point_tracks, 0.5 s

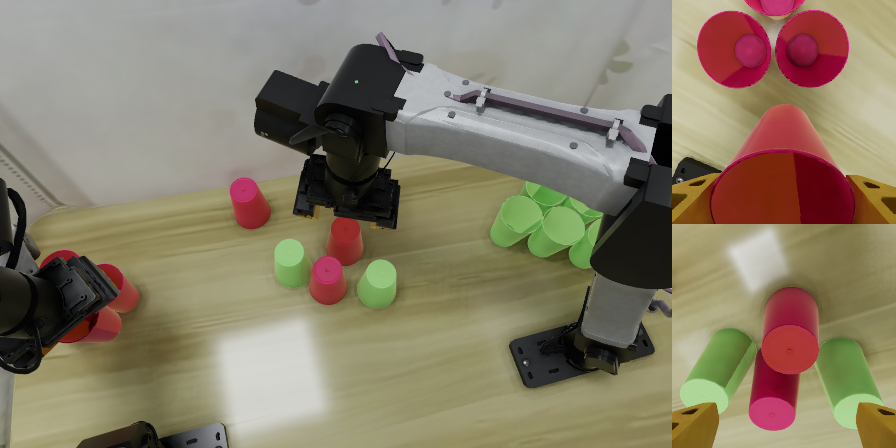R 12 -12 621, -4 40 91, 99 15 -2, 69. L -297 104 535, -7 27 96, 72 -65 24, 59. Camera 713, 0 -38 -92
0: (351.7, 168.5, 0.511)
1: (311.9, 209.9, 0.622)
2: (378.7, 220.2, 0.620)
10: (11.9, 304.4, 0.420)
11: (103.1, 292.5, 0.545)
12: (43.6, 340.6, 0.526)

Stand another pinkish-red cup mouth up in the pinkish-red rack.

0: (348.0, 173.7, 0.529)
1: (313.2, 211.5, 0.642)
2: (378.4, 222.4, 0.636)
10: (15.2, 310.2, 0.426)
11: (100.4, 302.9, 0.549)
12: (49.7, 344.7, 0.532)
